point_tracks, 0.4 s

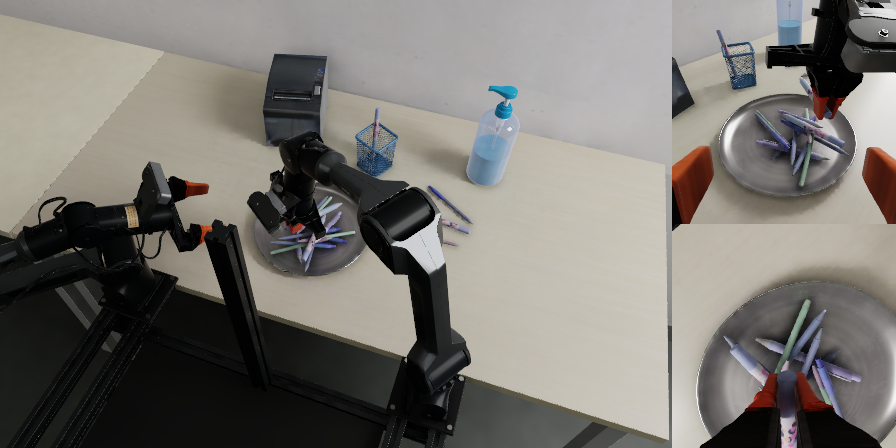R -85 1 1118, -14 56 82, -58 -72 39, 10. L -239 -28 1053, 86 -14 49, 42 75 -52, 98. Camera 1019, 0 -60 -80
0: (298.9, 188.3, 1.019)
1: (297.7, 230.2, 1.112)
2: (289.5, 219.3, 1.123)
10: (144.4, 217.2, 0.994)
11: (219.3, 232.6, 1.022)
12: (200.6, 186.6, 1.083)

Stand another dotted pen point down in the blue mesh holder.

0: (299.2, 186.0, 1.016)
1: (296.4, 226.0, 1.111)
2: (290.9, 218.8, 1.118)
10: (144.3, 217.2, 0.994)
11: (219.4, 232.8, 1.022)
12: (200.5, 186.3, 1.084)
